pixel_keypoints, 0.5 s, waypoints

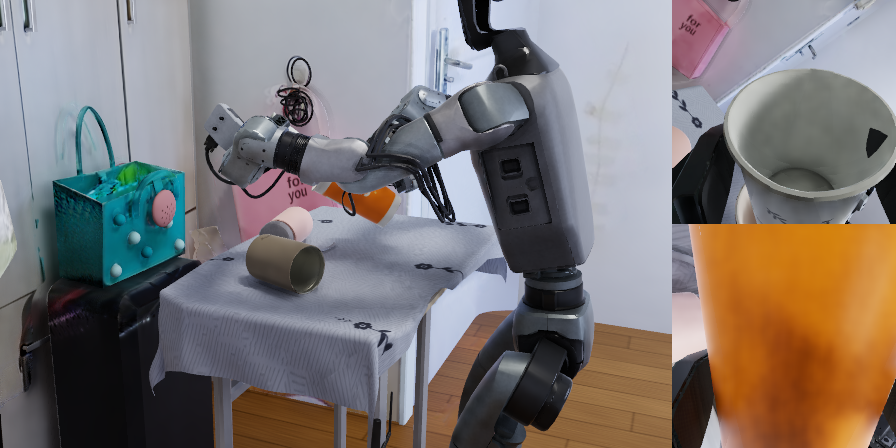R 24 -57 1353, -58 75 -31, 27 -17 -95, 71. L -102 -143 1297, 18 -35 92, 57 -72 -39, 60. Camera 431, 1 -96 -27

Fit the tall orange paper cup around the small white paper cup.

R548371493500453484521437489 L417399500450343501426394499
